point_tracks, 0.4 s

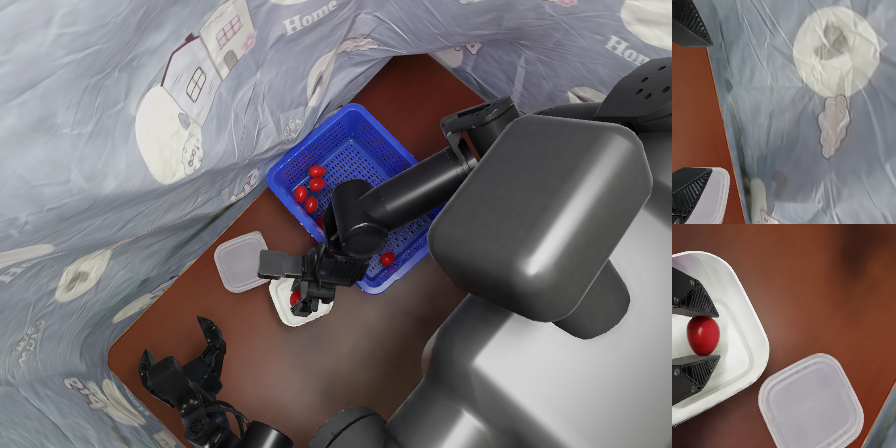R -80 157 1218, -34 37 86, 2 -91 40, 35. L -301 197 1081, -44 -54 72, 84 -53 11, 103. Camera 1273, 0 -22 -98
0: (315.3, 282.8, 1.114)
1: (297.0, 312.2, 1.207)
2: (298.3, 286.6, 1.229)
10: (190.2, 378.2, 0.995)
11: (202.0, 312.6, 1.088)
12: (144.1, 349.4, 1.074)

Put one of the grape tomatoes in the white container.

0: (311.2, 285.4, 1.135)
1: (293.6, 317.6, 1.225)
2: (295.1, 285.5, 1.253)
